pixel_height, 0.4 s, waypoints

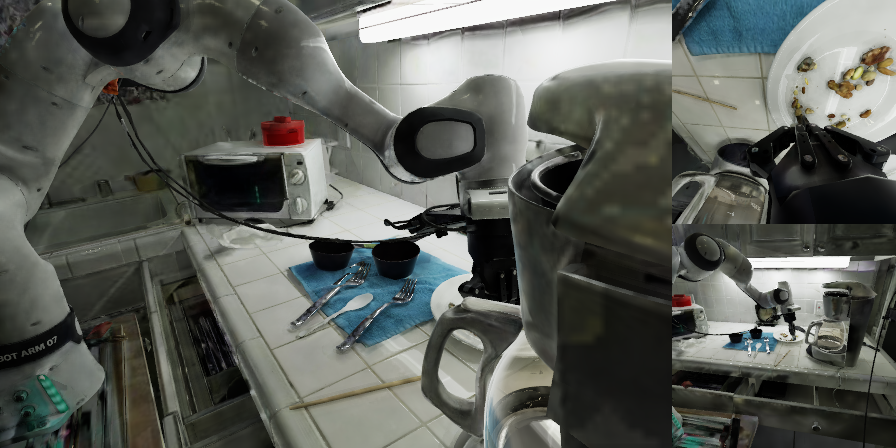R 204 357 451, 1 96 -27, 87 12 47, 6. Camera 374, -3 36 93, 100 7 0

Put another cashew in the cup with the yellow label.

R501315048500500500494
